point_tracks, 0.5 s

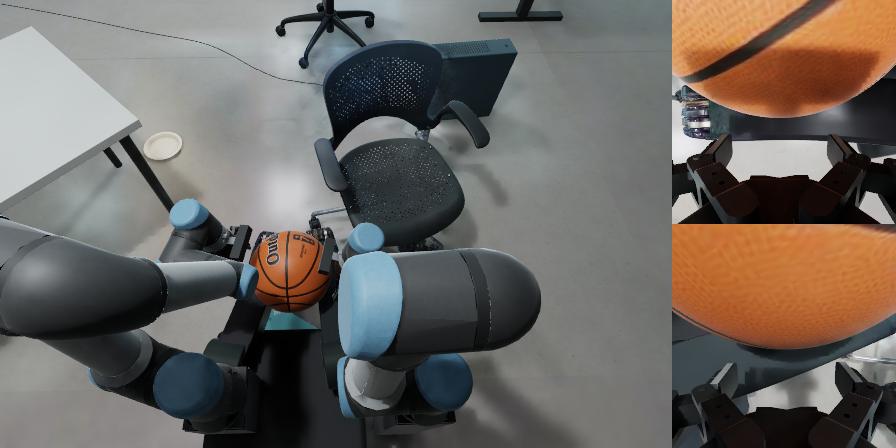R 9 163 1084, -21 46 86, 19 -85 50, 85. L -267 110 1095, 22 46 86, -18 89 -43, 85. Camera 1622, 0 -51 -86
0: (349.4, 266.1, 0.981)
1: (335.9, 298.9, 1.058)
2: (342.6, 264.8, 1.110)
10: (222.9, 245.0, 0.992)
11: (237.5, 279.6, 1.072)
12: (247.9, 245.5, 1.117)

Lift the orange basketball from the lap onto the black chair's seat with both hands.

0: (348.5, 266.2, 0.984)
1: (335.2, 299.0, 1.062)
2: (341.9, 264.9, 1.114)
10: (224.3, 246.3, 0.999)
11: (238.7, 280.7, 1.079)
12: (249.0, 246.8, 1.124)
